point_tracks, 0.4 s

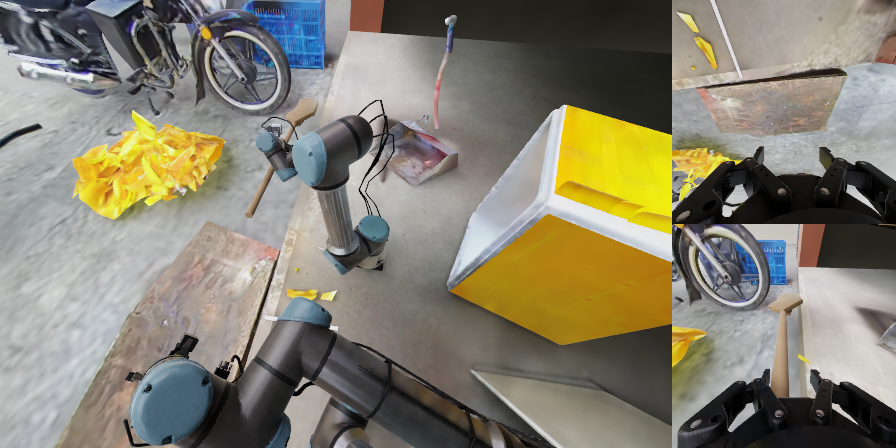R -243 -361 1247, 5 -19 98, 100 6 -4, 68. L -340 300 516, -54 35 77, -27 78 -56, 87. Camera 1239, 0 -53 -85
0: (279.1, 146.8, 1.129)
1: (276.8, 148.9, 1.249)
2: (294.8, 149.8, 1.245)
10: (168.4, 380.5, 0.425)
11: (147.8, 405.4, 0.487)
12: (182.3, 345.9, 0.546)

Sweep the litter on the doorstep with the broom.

0: (272.2, 144.1, 1.104)
1: (273.8, 148.0, 1.223)
2: (283.9, 148.5, 1.222)
10: (166.1, 376.4, 0.429)
11: (143.6, 400.2, 0.490)
12: (180.3, 342.4, 0.551)
